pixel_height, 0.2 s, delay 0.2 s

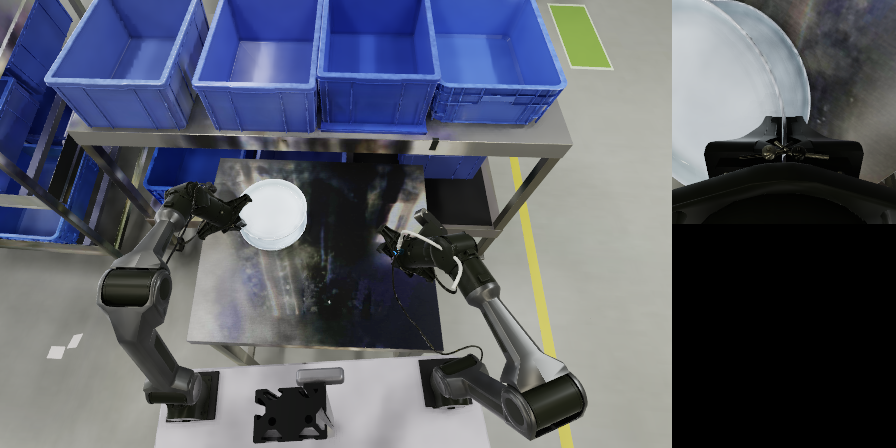R 122 776 355, -38 86 35, -70 -51 49, 36. L -266 877 494, 29 93 21, -79 36 -50, 3. Camera 965, 0 87 49, 100 0 0

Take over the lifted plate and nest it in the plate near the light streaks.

R390255189500500500501 L240227075498500498497
